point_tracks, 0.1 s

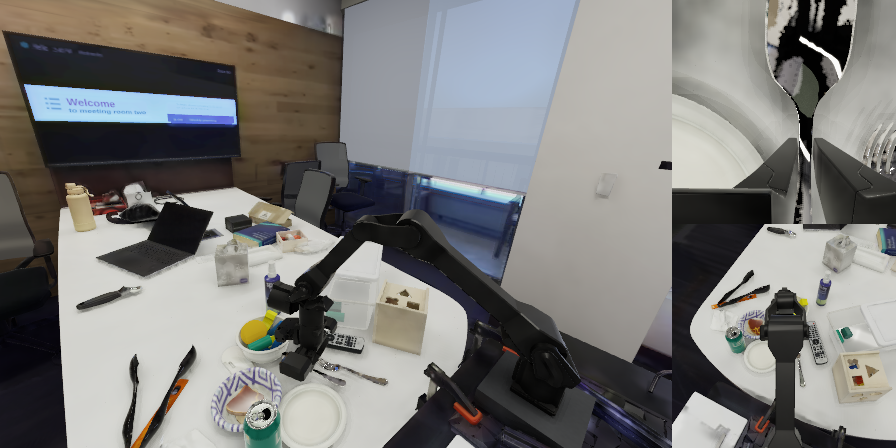R -62 352 701, -5 93 36, 40 -31 86, 6. Camera 612, 4 -94 -34
0: (311.8, 327.5, 0.658)
1: (308.5, 370.5, 0.690)
2: (313.5, 362.7, 0.712)

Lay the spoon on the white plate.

0: (315.4, 323.5, 0.629)
1: (311.3, 367.8, 0.662)
2: (316.8, 362.4, 0.678)
